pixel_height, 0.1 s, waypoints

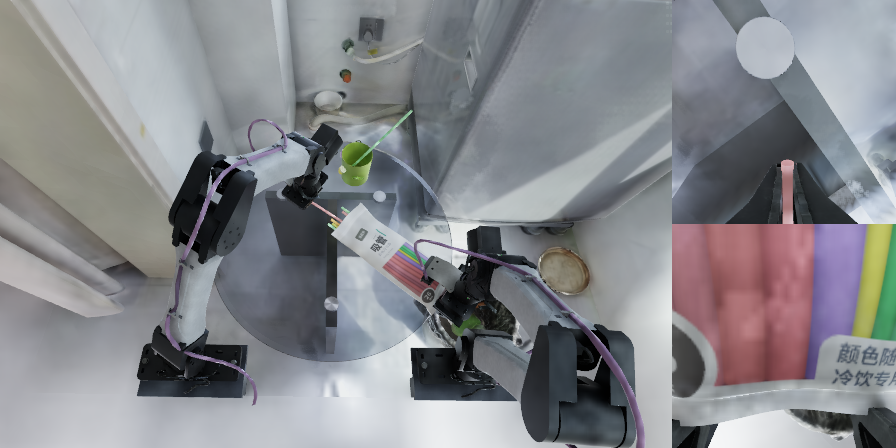R 275 839 238, -10 99 8, 62 0 79, 71. L -65 827 499, -10 97 21, 57 -12 81, 5. Camera 859, 2 89 45, 100 -2 0

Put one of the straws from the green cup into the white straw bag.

R449300019500500500499 L321214021491495507496
